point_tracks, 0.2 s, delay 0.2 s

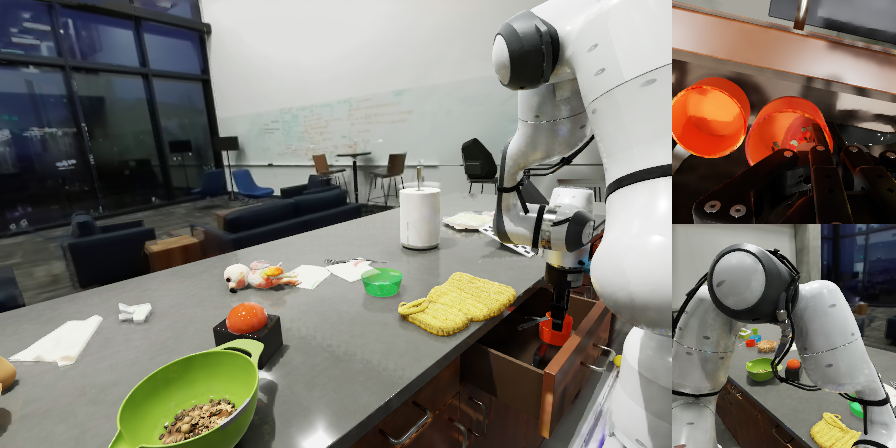R 555 254 820, 5 97 24, -63 22 -75, 6. Camera 410, -7 -97 -23
0: (562.6, 280.9, 0.791)
1: (558.0, 323.0, 0.830)
2: (556.7, 327.7, 0.810)

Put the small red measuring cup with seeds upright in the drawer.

0: (561.5, 288.6, 0.805)
1: (559.4, 330.6, 0.838)
2: (556.1, 333.7, 0.827)
